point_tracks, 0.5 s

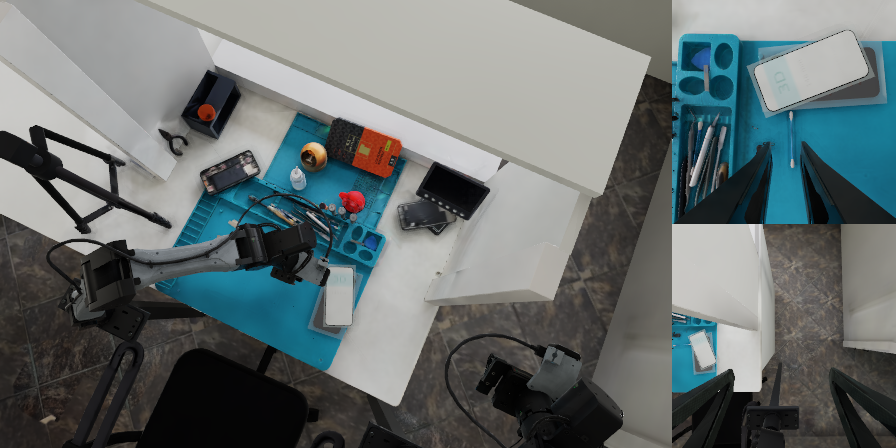R 316 256 746, 18 -24 96, 91 41 -6, 98. L -68 106 1046, 42 31 85, -36 92 -16, 31. Camera 1098, 0 -20 -98
0: (538.1, 418.7, 0.632)
1: (487.3, 357.5, 0.750)
2: (551.6, 387.2, 0.743)
10: (281.4, 255.4, 0.944)
11: (303.8, 277.7, 1.042)
12: (311.7, 257.9, 1.050)

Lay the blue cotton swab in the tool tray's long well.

10: (281.2, 259.6, 0.977)
11: (302.4, 281.1, 1.075)
12: (309.1, 262.2, 1.084)
